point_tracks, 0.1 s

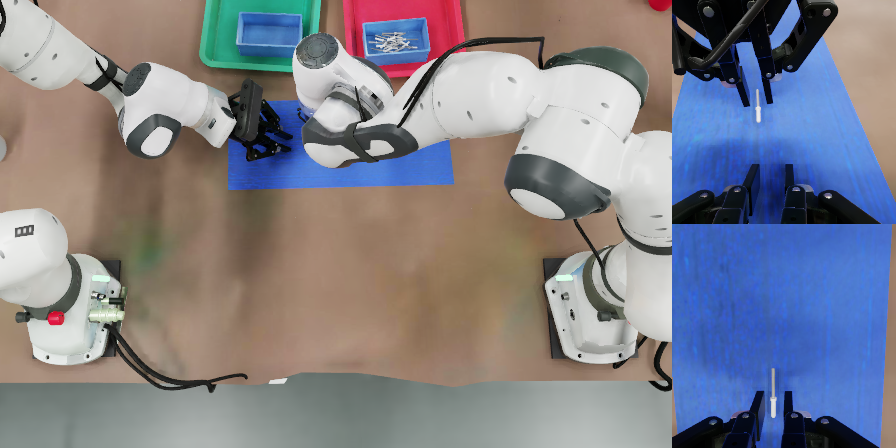R -23 -188 1303, 2 25 97, 3 97 -26, 20. L -111 -177 1316, 70 23 67, -11 97 -22, 24. Camera 1257, -1 -23 -97
0: (323.0, 112.2, 1.187)
1: (325.1, 127.8, 1.308)
2: (325.6, 144.9, 1.298)
10: (240.3, 123.5, 1.235)
11: (283.7, 152.1, 1.311)
12: (286.3, 133.1, 1.321)

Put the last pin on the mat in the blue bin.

0: (321.6, 114.3, 1.194)
1: (323.6, 128.1, 1.316)
2: (323.8, 145.4, 1.307)
10: (240.1, 123.5, 1.237)
11: (283.3, 152.3, 1.313)
12: (285.8, 133.2, 1.323)
